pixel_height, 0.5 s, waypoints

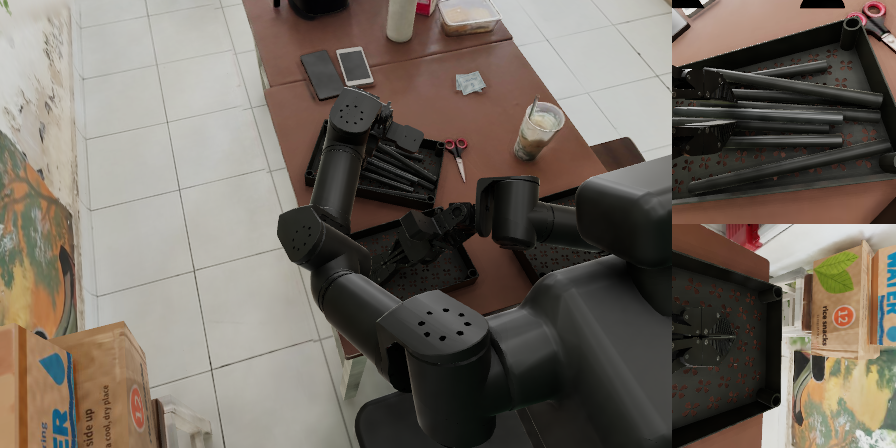R 61 966 428, -71 66 -25, -34 -1 94, 0. L 65 950 747, -1 94 35, -43 31 -85, 22. Camera 987, 0 86 50, 100 0 0

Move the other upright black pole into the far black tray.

R373276027499501498500 L364153056500500500508
